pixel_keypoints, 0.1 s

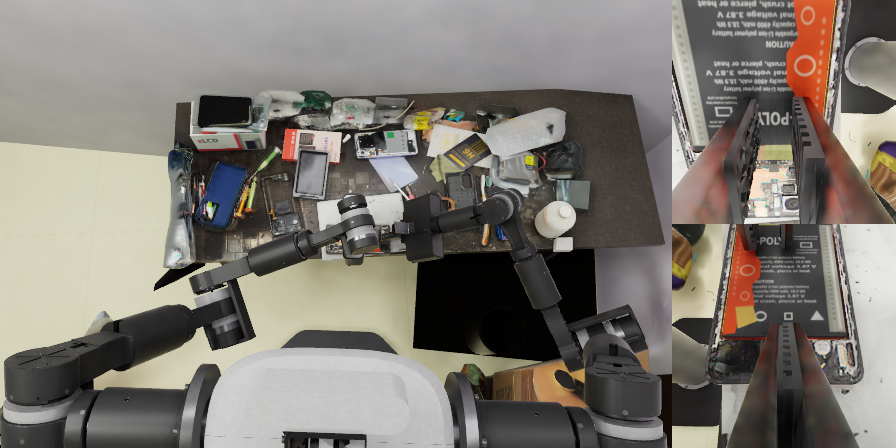R 126 32 1292, -70 21 68, -1 -96 28, 0. L 43 43 1291, 4 28 96, 0 96 -28, 15. Camera 1280, -1 -29 -96

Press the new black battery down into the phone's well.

R593504501552526501552514501 L518506500520535501520518499
